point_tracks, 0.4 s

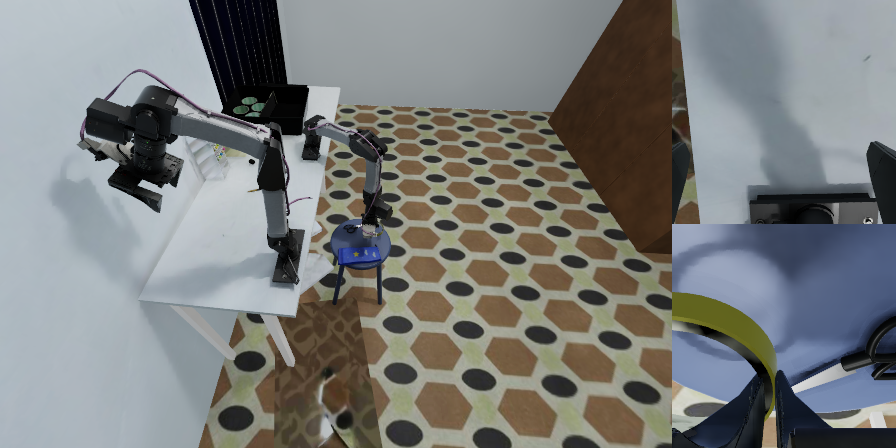R 164 18 1491, -3 74 68, -100 -6 3, 5. L -432 -73 725, -49 51 70, 10 -77 63, 87. Camera 846, 0 -63 -78
0: (370.4, 209.6, 1.410)
1: (370.3, 227.7, 1.491)
2: (365.5, 227.4, 1.491)
10: (167.1, 163.1, 0.641)
11: (172.7, 180.3, 0.759)
12: (152.4, 210.6, 0.691)

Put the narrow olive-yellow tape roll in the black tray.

0: (370.7, 208.0, 1.403)
1: (370.2, 226.5, 1.482)
2: (366.3, 226.2, 1.483)
10: (167.1, 163.0, 0.641)
11: (172.7, 180.3, 0.759)
12: (152.4, 210.6, 0.691)
